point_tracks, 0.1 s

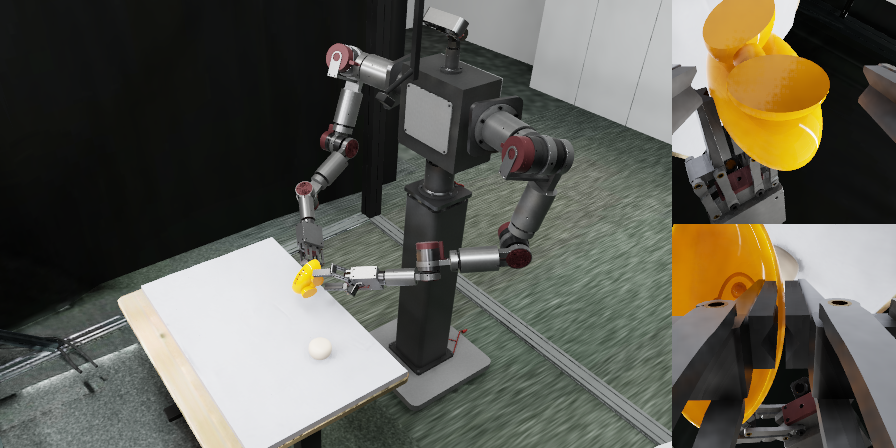R -69 174 1951, 11 84 -53, 77 26 58, 4. L -55 173 1885, -93 7 36, -34 -50 -79, 81. Camera 1346, 0 -83 -56
0: (310.7, 246.3, 2.014)
1: (311.3, 278.0, 1.944)
2: (317.2, 279.6, 1.958)
10: (355.0, 278.9, 1.842)
11: (312.0, 273.1, 1.844)
12: (324.0, 287.3, 1.925)

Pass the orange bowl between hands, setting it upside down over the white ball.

0: (310.2, 246.0, 2.013)
1: (311.1, 277.7, 1.944)
2: (316.1, 279.0, 1.955)
10: (355.0, 279.1, 1.842)
11: (314.6, 276.0, 1.861)
12: (321.7, 284.6, 1.909)
